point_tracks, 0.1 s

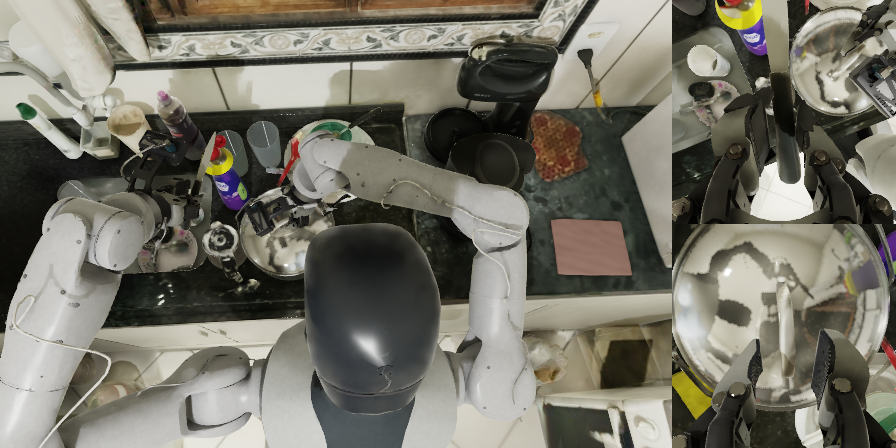R -116 -12 988, -40 43 81, -46 -86 23, 40. L -266 -49 791, 19 -25 95, 95 28 -12, 16. Camera 1105, -1 -35 -94
0: (303.3, 193.6, 0.891)
1: (291.4, 229.9, 0.981)
2: (280.4, 207.8, 0.995)
10: (153.9, 212.0, 0.677)
11: (201.4, 200.2, 0.789)
12: (183.9, 195.0, 0.793)

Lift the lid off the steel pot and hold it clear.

0: (301.7, 197.2, 0.904)
1: (289.9, 231.8, 0.995)
2: (280.1, 212.1, 1.007)
10: (153.9, 212.0, 0.677)
11: (197.5, 199.1, 0.790)
12: (187.7, 196.1, 0.792)
